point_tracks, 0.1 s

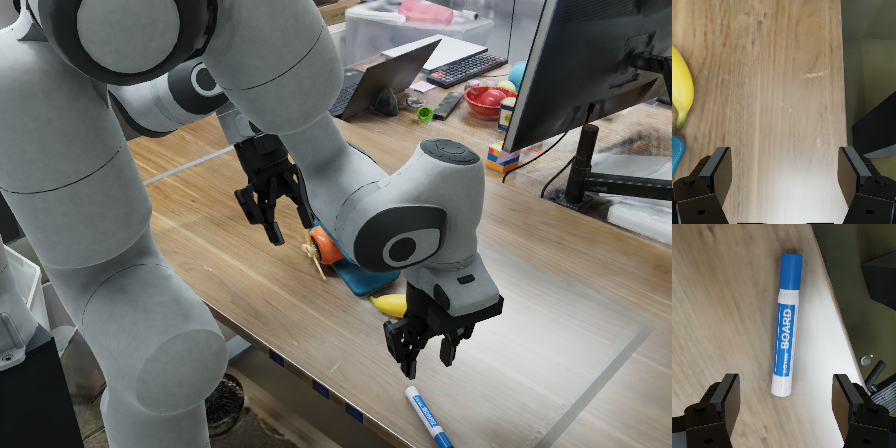R 127 188 987, 0 82 57, -90 24 -35, 50. L -70 6 1132, 35 92 20, -68 39 -62, 58. Camera 800, 0 -84 -54
0: (435.3, 293.7, 0.919)
1: (449.9, 353.1, 0.999)
2: (406.2, 368.8, 0.975)
10: (263.9, 156.7, 1.108)
11: (273.8, 237.9, 1.108)
12: (309.3, 218.4, 1.156)

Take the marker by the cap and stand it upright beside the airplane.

0: (442.4, 303.4, 0.925)
1: (455.2, 362.8, 1.004)
2: (411.2, 377.0, 0.980)
10: (272.6, 164.8, 1.108)
11: (283.0, 245.9, 1.107)
12: (318.2, 226.0, 1.155)
